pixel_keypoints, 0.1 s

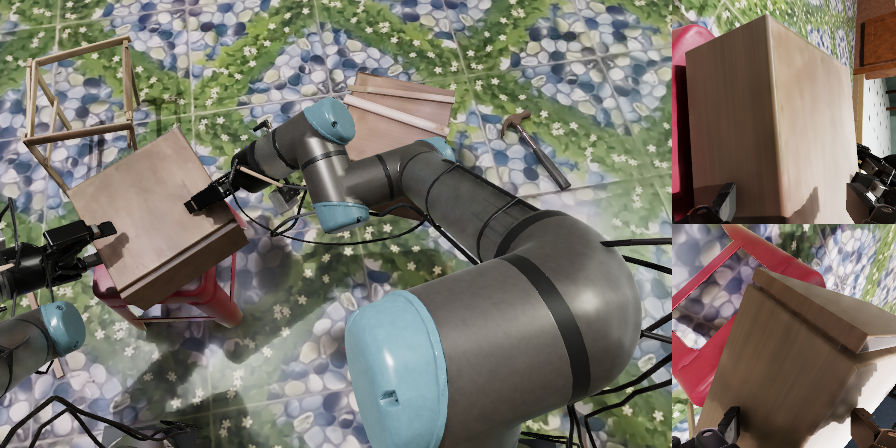R -242 -46 862, -78 35 52, -37 42 -83, 88. L -390 31 818, 67 -28 69, 47 -56 -69, 88. Camera 1156, -1 -36 -93

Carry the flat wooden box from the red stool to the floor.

R421424486392445489356477488 L206547497289493496279538494
